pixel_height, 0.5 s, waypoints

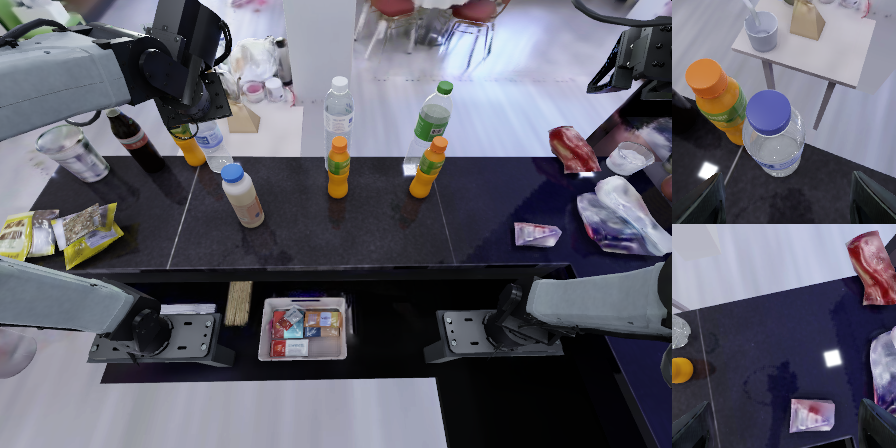R 406 230 364, 11 83 54, 98 0 -18, 70. L -252 343 456, -31 67 67, 92 3 39, 61. Camera 554, 2 86 51, 100 -2 0

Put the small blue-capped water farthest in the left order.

R624087323500500500499 L192105213502494499501
